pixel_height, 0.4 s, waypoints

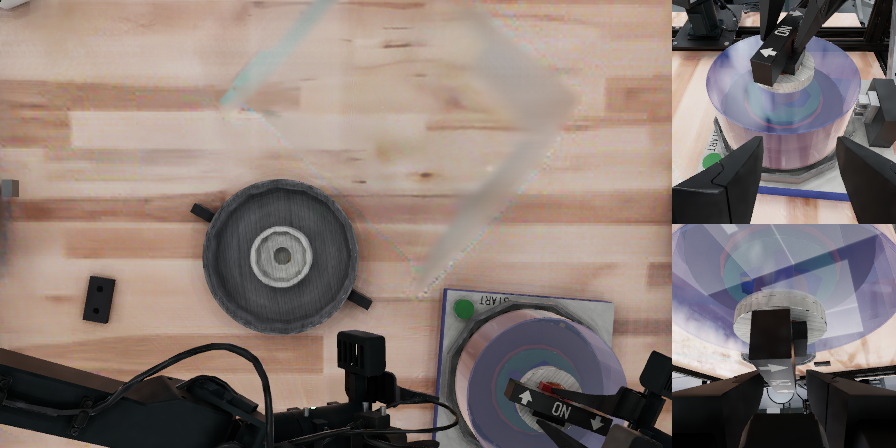R 214 695 -179, -67 68 31, -42 -1 -91, 28. L 88 690 -188, 87 50 1, 0 0 -100, 38. Camera 856, 0 100 0, 100 0 0

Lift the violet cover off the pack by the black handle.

R557409159500500498472 L426421165500500500501
